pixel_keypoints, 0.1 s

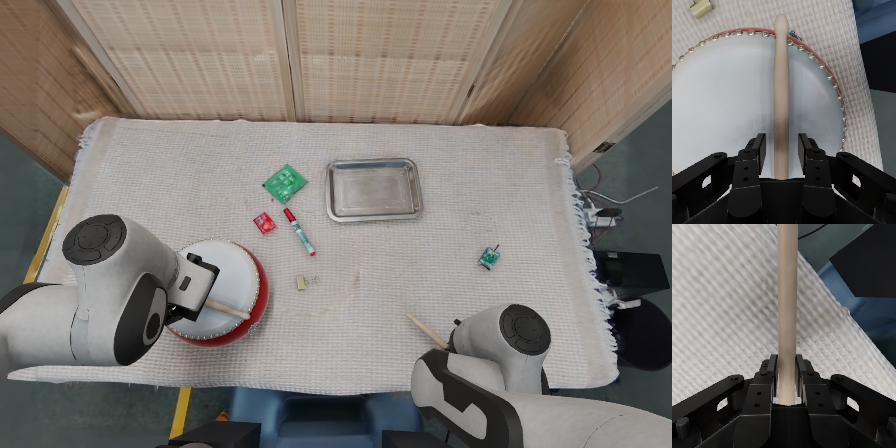R 252 274 789, -2 40 92, -67 67 -31, 15. L -284 144 716, -2 39 92, -32 87 -38, 30. Camera 889, 2 -38 -92

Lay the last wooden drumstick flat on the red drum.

R632670496615674494610684499 L332583498350624498363584500
